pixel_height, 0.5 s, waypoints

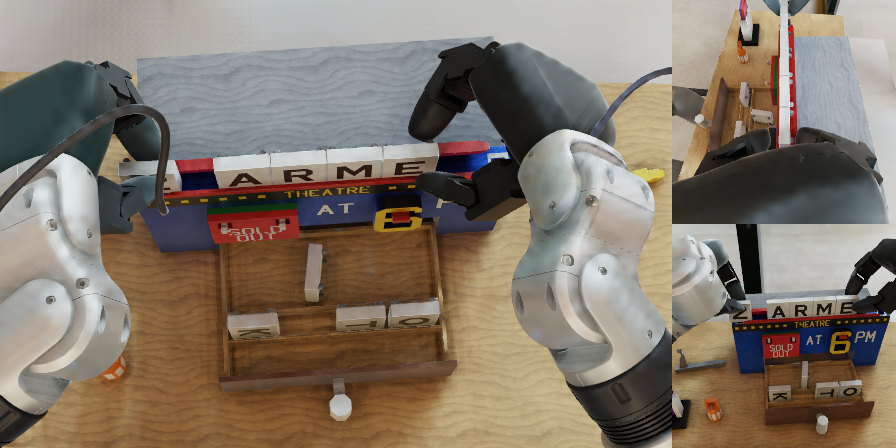R 63 646 255, -73 68 -5, -7 0 100, 24, tips -26 63 124, -26 94 123, -58 39 54. L -121 646 242, 43 90 3, -8 0 100, 9, tips 12 74 122, 10 84 121, 46 35 50. Camera 880, 0 95 31, 100 0 0

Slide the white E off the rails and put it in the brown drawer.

R428154235499500500505t500500500i500499500 L170170235500501501491t500500500i500500500
